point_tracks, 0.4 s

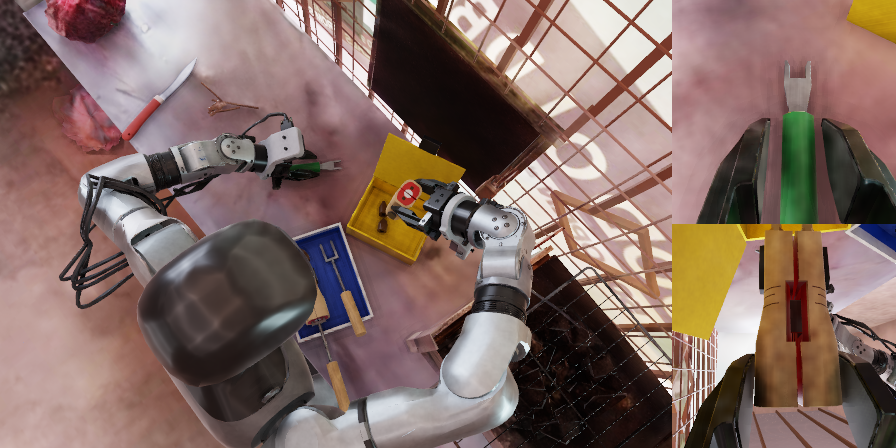R 103 -40 718, -60 -31 74, -63 76 -20, 42. L -43 -107 906, 81 5 58, 12 96 -25, 29. Camera 867, 0 -25 -97
0: (471.7, 221.3, 0.629)
1: (418.5, 181.3, 0.724)
2: (393.4, 212.5, 0.712)
10: (253.9, 157.9, 0.836)
11: (314.1, 178.6, 0.900)
12: (311.2, 154.1, 0.912)

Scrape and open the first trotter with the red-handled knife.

0: (471.7, 221.3, 0.630)
1: (410.1, 191.8, 0.720)
2: (402.0, 201.9, 0.716)
10: (231.3, 148.5, 0.803)
11: (296.0, 170.2, 0.868)
12: (290.7, 139.7, 0.882)
